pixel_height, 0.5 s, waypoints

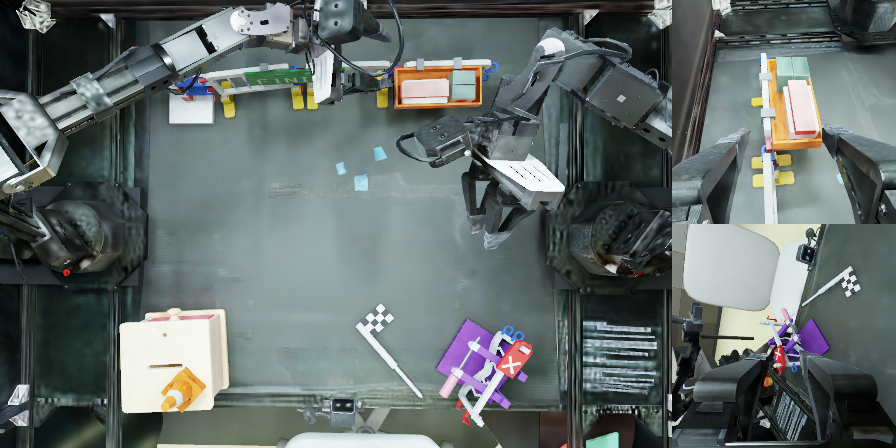R 168 561 -1, -17 54 -82, -24 79 57, 26. L 54 655 252, 88 47 -1, -1 0 -100, 56. Camera 853, -3 100 2, 100 3 0

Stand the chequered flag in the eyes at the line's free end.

R457249250520474509500 L340038223499491476501
